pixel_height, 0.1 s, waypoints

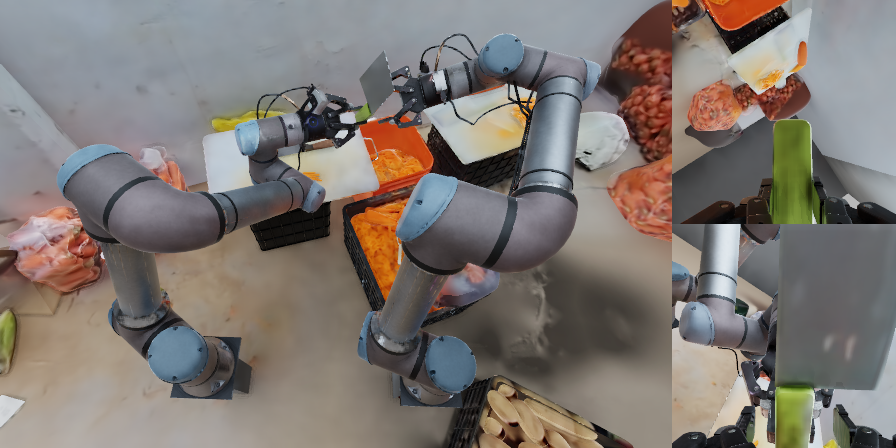R 108 650 686, -93 37 -6, -27 -55 79, 65. L 68 689 699, 90 15 40, -26 -55 79, 34. Camera 1441, 1 88 48, 100 -1 0

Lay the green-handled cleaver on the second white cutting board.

R375109788500501500501 L360116752500500499466
